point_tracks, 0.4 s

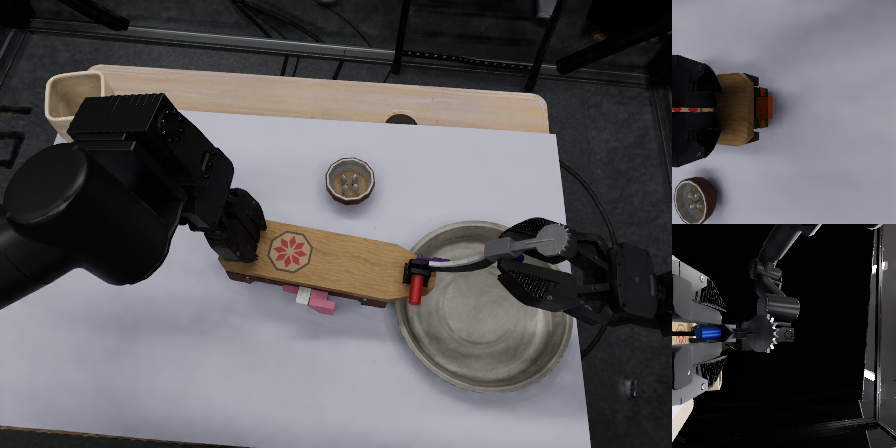R 186 32 576, -94 -27 -20, 17 -90 41, 18. L -109 20 690, 31 44 84, 21 -90 39, 4. Camera 759, 0 -41 -91
0: (605.8, 282.1, 0.600)
1: (510.2, 270.7, 0.569)
2: (511.6, 237.9, 0.584)
10: (201.8, 194.2, 0.589)
11: (253.3, 231.5, 0.695)
12: (248.3, 248.3, 0.685)

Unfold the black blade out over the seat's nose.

0: (605.9, 282.2, 0.600)
1: (509.6, 278.3, 0.566)
2: (511.6, 231.6, 0.588)
10: (201.6, 196.1, 0.593)
11: (252.0, 233.1, 0.699)
12: (247.2, 249.6, 0.690)
